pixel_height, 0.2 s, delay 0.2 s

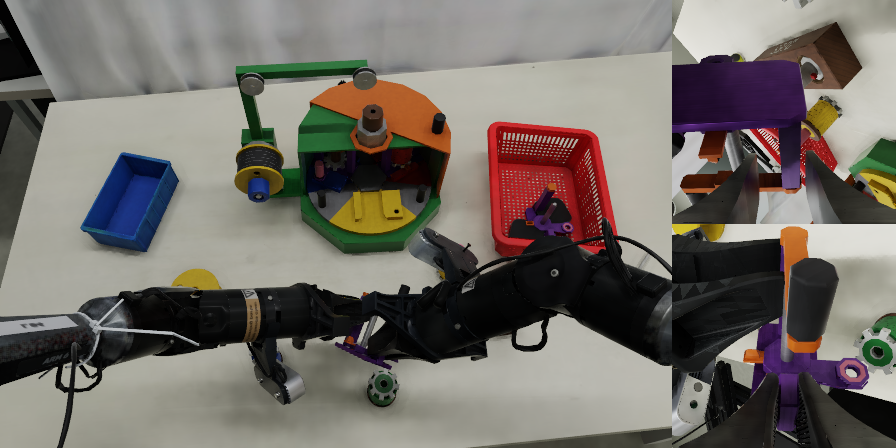R 42 557 171, -64 77 -3, 77 63 -11, 9. L 12 582 222, 86 47 22, -51 72 47, 21. Camera 716, -2 86 51, 100 2 0

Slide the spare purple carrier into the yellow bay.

R374331158510502501491 L306324162499500502501
